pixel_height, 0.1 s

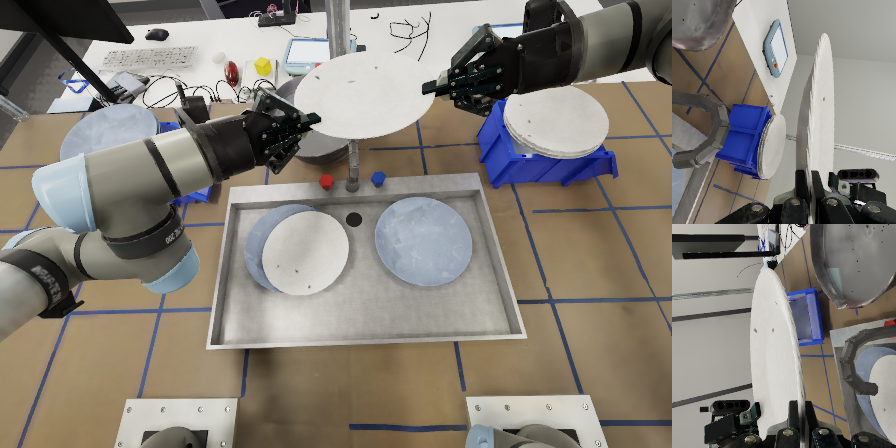R 131 302 362, -91 38 14, 36 92 -16, 6. L -55 311 316, 77 27 57, 14 -96 26, 6. Camera 687, -5 91 41, 100 6 0

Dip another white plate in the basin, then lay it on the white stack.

R430090383500500501494 L312121376500500500497
